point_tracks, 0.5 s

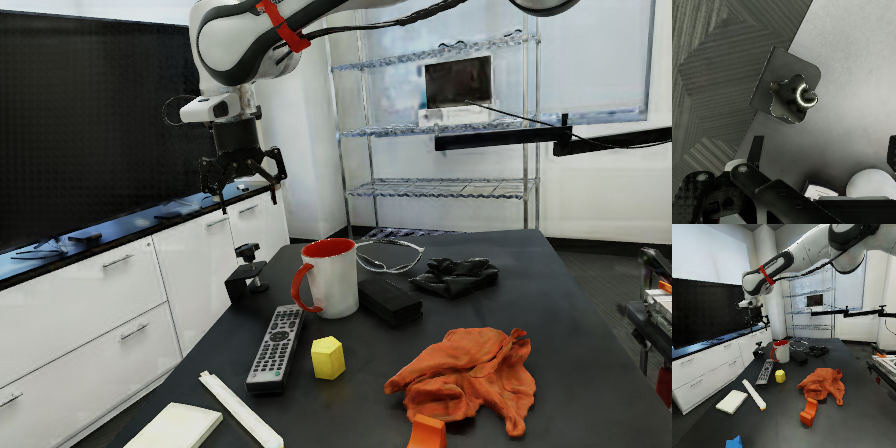R -158 -28 814, 11 93 35, 95 -20 23, 87. Camera 349, -14 -95 -28
0: (238.0, 144.1, 0.773)
1: (220.5, 214.5, 0.802)
2: (278.7, 203.5, 0.827)

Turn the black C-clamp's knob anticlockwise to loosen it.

0: (237.3, 144.6, 0.774)
1: (219.8, 214.8, 0.804)
2: (278.0, 203.7, 0.829)
